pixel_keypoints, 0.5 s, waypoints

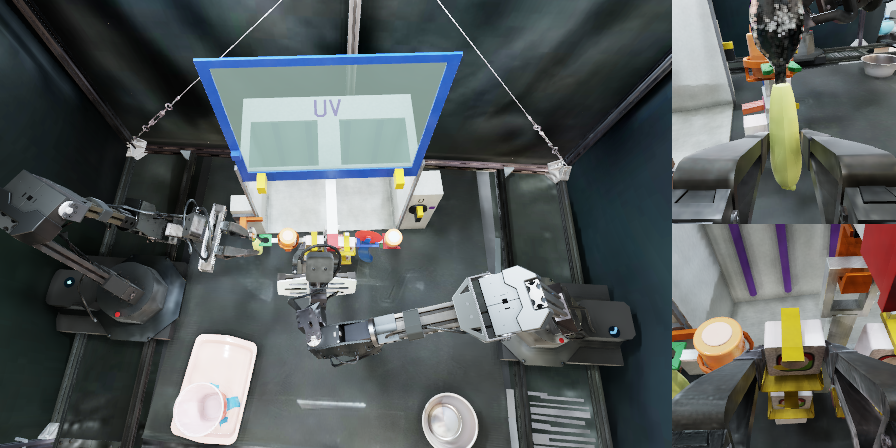R -44 47 851, -6 -75 66, 100 0 10, 37. L -181 49 917, 98 18 9, -15 94 -31, 20. Camera 1000, 1 -39 -92

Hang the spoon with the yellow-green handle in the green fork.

R481607500474533502483533498 L365524495419545497420527493
